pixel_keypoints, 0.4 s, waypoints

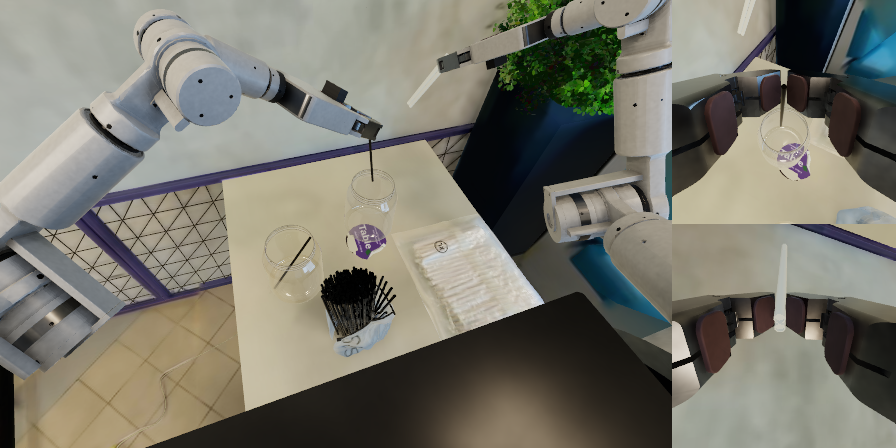R 288 -427 851, -42 -19 89, -85 42 -32, 18. L 78 -220 718, 60 -4 80, 65 61 -46, 16. Base. Head -19 55. Camera 820, 0 -60 -80

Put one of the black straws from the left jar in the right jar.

R644242500611260498603263501 L510398631542412616534403610 E500500
